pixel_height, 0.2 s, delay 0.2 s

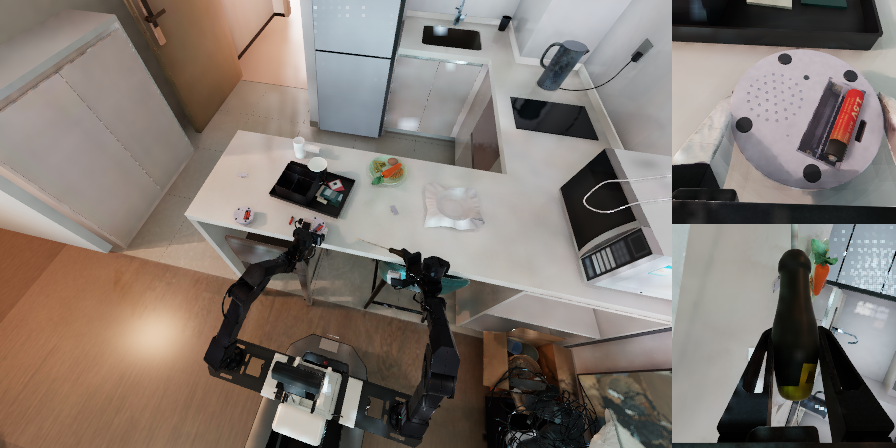R 255 888 418, -25 43 86, -19 -90 39, 28. L -86 986 594, 31 34 89, 95 -1 -32, 89. Camera 1023, 0 85 53, 100 0 0

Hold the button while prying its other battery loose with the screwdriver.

R404254133500499500472 L315227037500498499459
